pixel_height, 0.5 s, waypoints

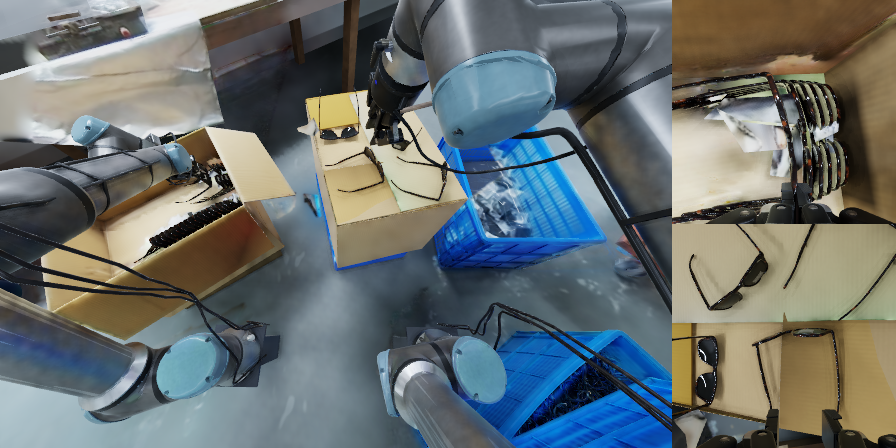R 81 313 380, -9 93 34, 23 36 -91, 34. L -527 633 532, 29 91 30, 85 -39 35, 5. Camera 1108, 0 89 45, 100 0 0

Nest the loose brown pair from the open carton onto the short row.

R374133795500500500501 L202177467500500500495
